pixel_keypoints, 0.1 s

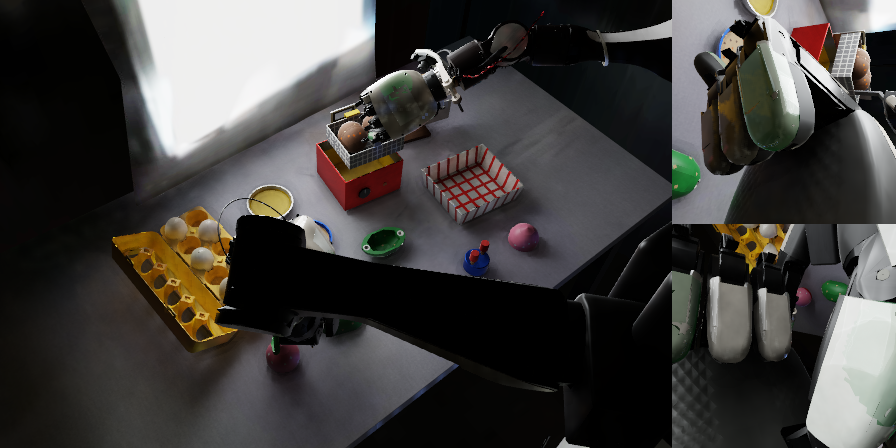R 84 -165 1100, -7 51 86, 88 -37 29, 18, tips 37 92 76, 40 49 81, 23 72 13, 39 70 1, 56 70 -11. L -102 87 1052, -32 51 80, 32 -74 60, 61, tips 22 -117 78, 20 -29 82, 15 -74 14, 32 -74 2, 48 -75 -9. Camera 959, 0 -63 -78

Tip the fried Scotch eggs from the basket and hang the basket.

R587271480570353482581348477t500500500i500500500 L457527500447554499429608501t500500500i500500500
